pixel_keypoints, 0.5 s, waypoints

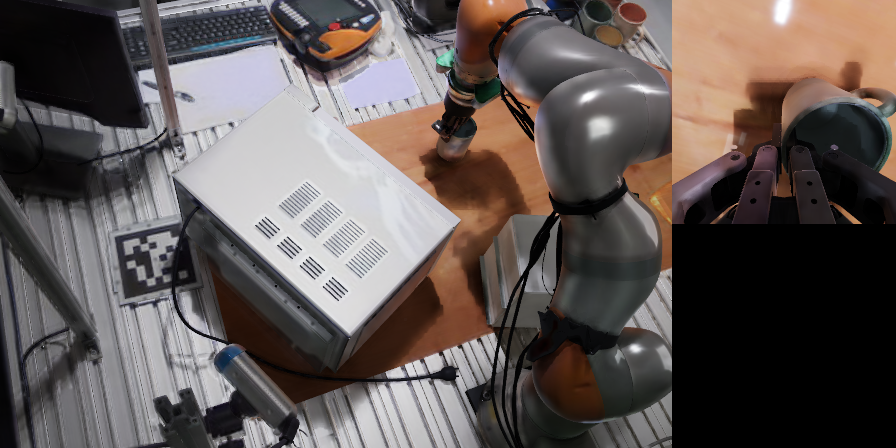R 261 -207 1539, -9 47 88, 77 -52 36, 6. Camera 1330, 9 -46 -88

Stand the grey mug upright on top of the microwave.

R628277417611335424616328423
